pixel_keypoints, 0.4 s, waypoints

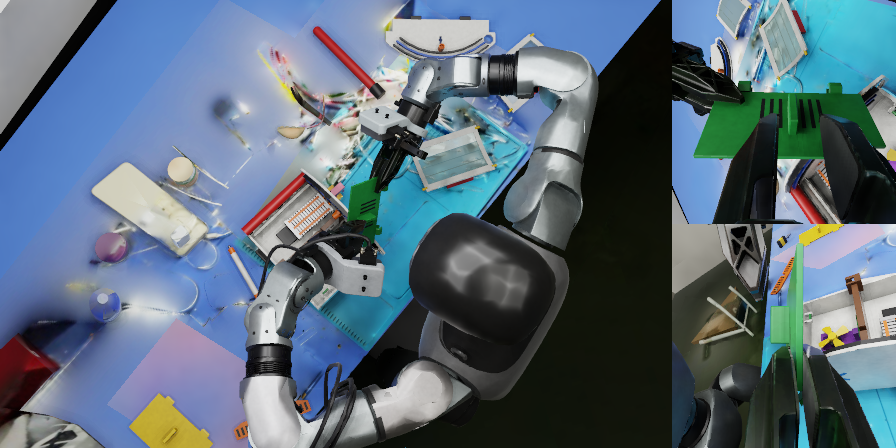R 61 -58 1054, -45 88 16, -66 -45 60, 3. L 35 13 1032, 56 -39 73, -10 84 53, 22. Camera 1206, 0 -18 -98

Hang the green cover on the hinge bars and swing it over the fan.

R578335500545446501536438499 L476562504522525502525494505
